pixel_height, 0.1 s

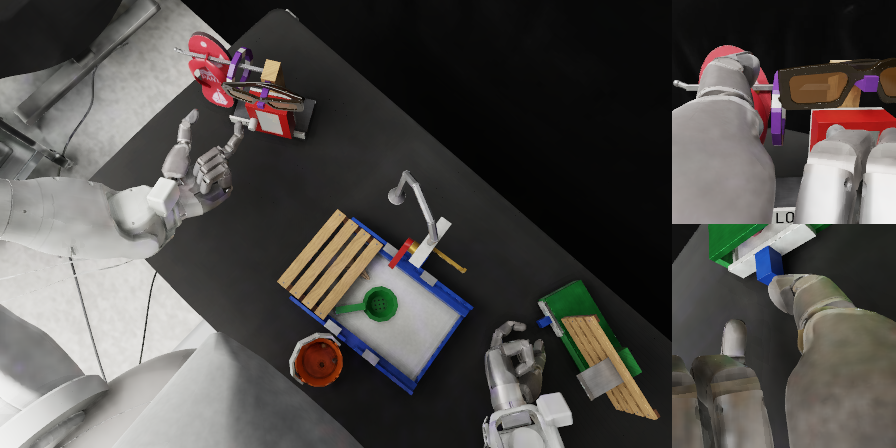R 363 958 -5, 71 28 64, 68 -6 -73, 29, tips -43 -80 196, -38 -115 195, -19 -80 96, 0 -82 92, 20 -87 81. L -203 802 350, 35 -44 83, 77 63 1, 69, tips -52 63 200, -51 143 200, -17 78 100, 1 80 93, 21 83 84. Camera 998, 0 98 21, 100 0 0

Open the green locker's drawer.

R532335038502502503503i500500500l500500500 L217123196500500500502i500499500r500500500
